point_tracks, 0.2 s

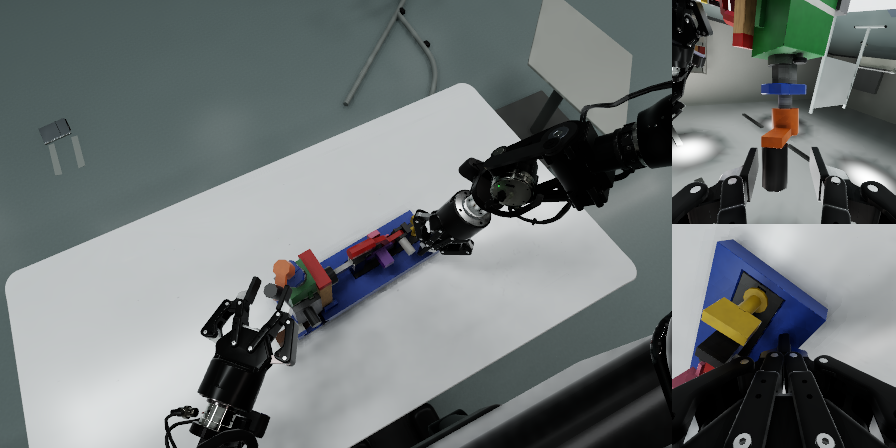R 171 49 880, -35 47 81, 85 52 8, 0. L -94 94 647, 32 -86 40, -93 -21 30, 48. Camera 847, 0 -45 -89
0: (458.5, 220.1, 0.782)
1: (419.0, 246.3, 0.879)
2: (427.6, 251.5, 0.880)
10: (237.1, 371.1, 0.599)
11: (250.2, 282.9, 0.657)
12: (292.2, 294.7, 0.637)

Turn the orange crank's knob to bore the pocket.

0: (458.3, 220.0, 0.782)
1: (419.0, 246.3, 0.879)
2: (427.5, 251.5, 0.880)
10: (237.6, 370.6, 0.598)
11: (251.0, 282.1, 0.656)
12: (293.7, 294.6, 0.634)
